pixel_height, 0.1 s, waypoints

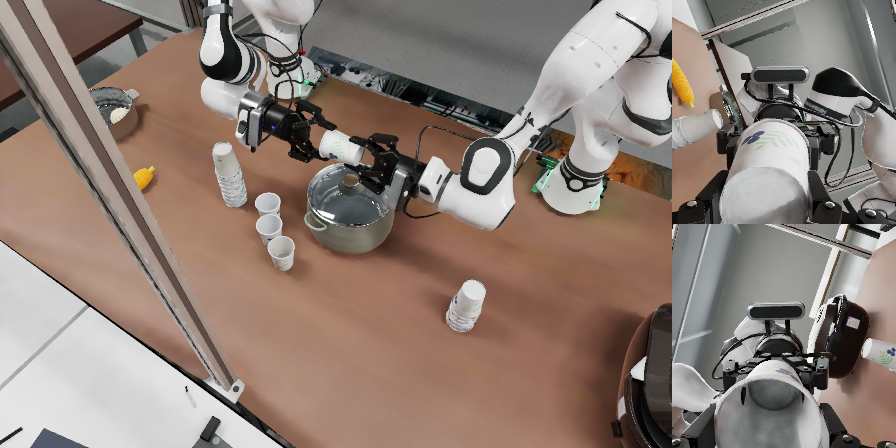R -18 715 777, 85 0 -53, -18 94 -29, 72. L 31 715 749, -86 0 52, 18 -94 29, 56. Camera 1090, 0 80 61, 100 1 0

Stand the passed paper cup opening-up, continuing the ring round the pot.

R330143375500499500460 L352152375500501500533
